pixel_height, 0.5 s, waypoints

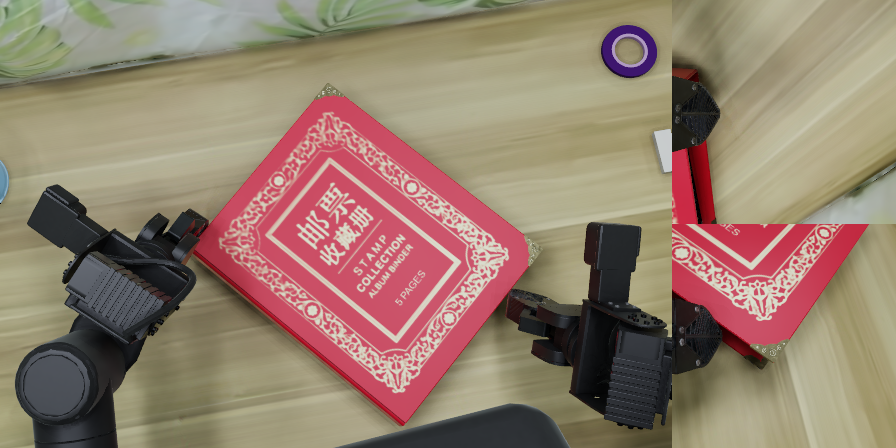R 217 1061 130, -26 89 37, 96 28 0, 0. L -168 1063 222, 15 88 46, 52 -46 72, 0. Camera 1108, 0 98 21, 100 0 0

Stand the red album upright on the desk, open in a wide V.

R520235050512493503500 L188299042484474480500
